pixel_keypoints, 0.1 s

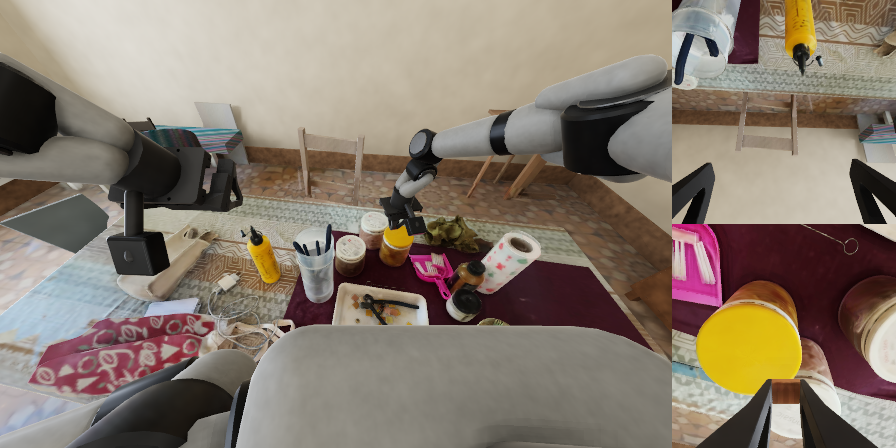R 176 5 643, 0 69 73, -98 15 -14, 17. L -194 -39 323, 5 19 98, -100 -3 6, 89. Base. Camera 649, 0 -69 -72

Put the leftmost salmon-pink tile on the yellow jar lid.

R570452517565497512556499517 L295406500341461500407463501
